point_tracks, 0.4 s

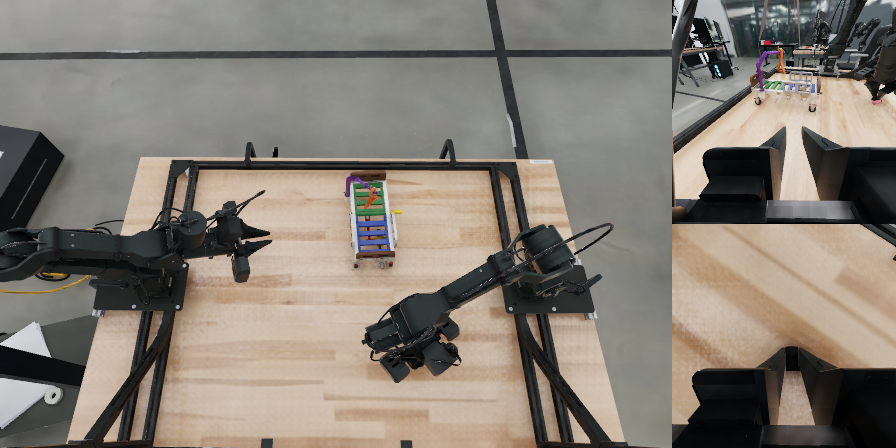R 200 318 961, 22 69 69, -82 52 -26, 14. L -165 33 977, 90 -9 43, 29 86 -42, 17. Camera 1017, 0 -44 -90
0: (417.7, 334.5, 0.877)
1: (427.2, 355.9, 0.965)
2: (416.2, 364.6, 0.956)
10: (214.4, 243.7, 0.925)
11: (268.0, 245.0, 0.969)
12: (264.6, 231.3, 0.984)

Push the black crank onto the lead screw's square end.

0: (418.4, 331.6, 0.863)
1: (425.5, 355.3, 0.949)
2: (418.7, 360.3, 0.944)
10: (214.4, 243.7, 0.925)
11: (267.9, 244.9, 0.969)
12: (264.6, 231.5, 0.984)
